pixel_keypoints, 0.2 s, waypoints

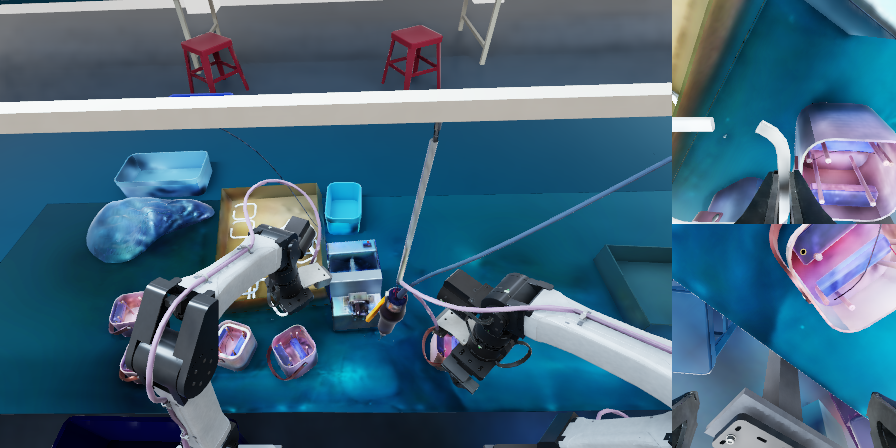R 268 279 703, 4 68 73, 76 -50 42, 89. L -97 191 827, 5 64 76, 61 58 -54, 5. Camera 854, -3 -68 -73

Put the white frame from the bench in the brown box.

R651670500617741498652683502 L450546583460592574454588566
